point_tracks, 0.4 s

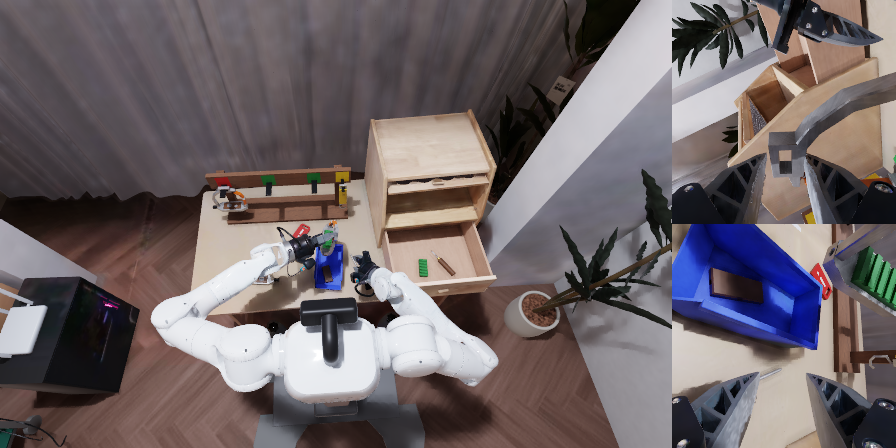R 80 152 1335, -42 -16 89, -10 -97 -22, 38. L -14 37 1221, 89 -33 33, -28 17 94, 26. Camera 1333, -1 -50 -87
0: (372.7, 272.0, 1.228)
1: (357.3, 270.1, 1.341)
2: (356.0, 256.1, 1.328)
10: (301.0, 246.1, 1.182)
11: (330.3, 235.2, 1.243)
12: (333.8, 233.4, 1.200)

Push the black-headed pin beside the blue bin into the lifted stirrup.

0: (371.5, 282.4, 1.247)
1: (353.8, 276.9, 1.355)
2: (362.7, 265.2, 1.358)
10: (301.1, 246.1, 1.182)
11: (331.3, 234.7, 1.231)
12: (332.9, 233.9, 1.212)
